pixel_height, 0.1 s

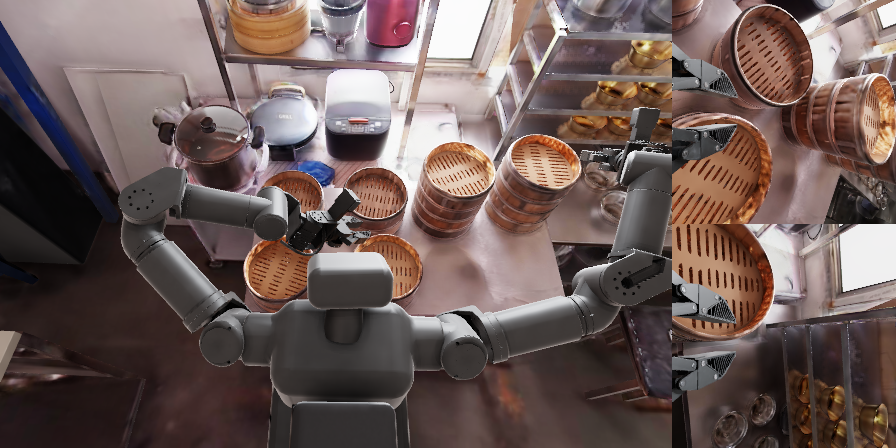R 719 850 712, 10 70 71, 99 0 -15, 36. L 71 971 546, 60 69 40, 54 1 -84, 35. Camera 1162, 0 86 50, 100 0 0

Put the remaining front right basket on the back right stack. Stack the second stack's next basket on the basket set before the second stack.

R600157323501501500501 L358229199500500501501
